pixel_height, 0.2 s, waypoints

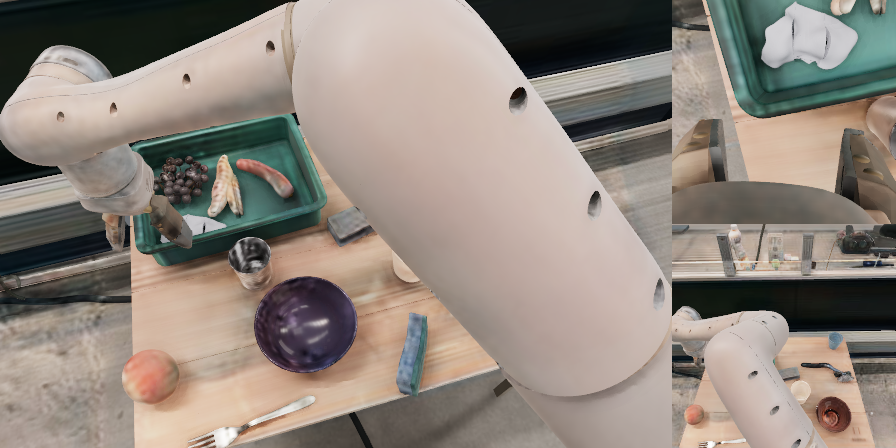R -294 615 377, -2 100 3, 100 2 9, 99. Camera 736, 0 83 56, 100 0 0

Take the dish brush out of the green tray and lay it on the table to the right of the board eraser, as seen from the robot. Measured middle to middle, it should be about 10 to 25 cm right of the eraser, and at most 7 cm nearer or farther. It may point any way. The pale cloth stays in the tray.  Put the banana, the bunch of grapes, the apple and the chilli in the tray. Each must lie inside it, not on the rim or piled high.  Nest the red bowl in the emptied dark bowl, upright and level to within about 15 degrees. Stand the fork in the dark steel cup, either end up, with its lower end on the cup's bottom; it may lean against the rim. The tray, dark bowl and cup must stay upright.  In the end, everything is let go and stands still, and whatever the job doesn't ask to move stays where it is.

R149261122499499500512
